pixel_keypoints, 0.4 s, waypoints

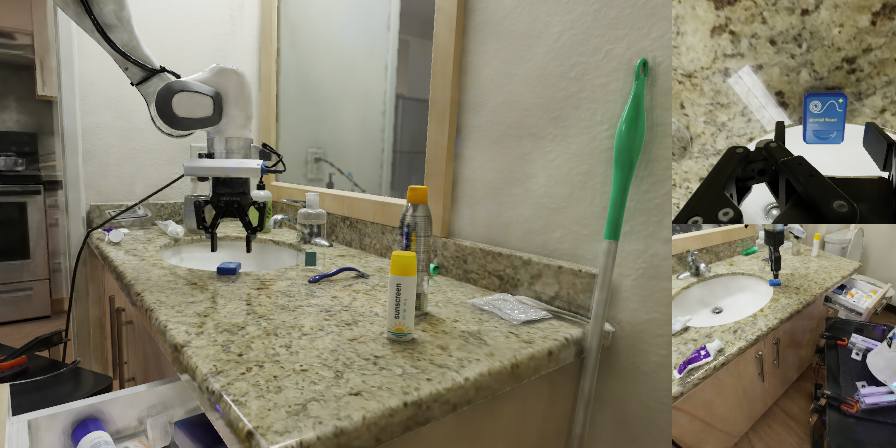R -207 50 884, -2 99 14, -100 -3 2, 66. Camera 235, 3 -99 -15

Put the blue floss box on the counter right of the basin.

R394472505417562506371560505
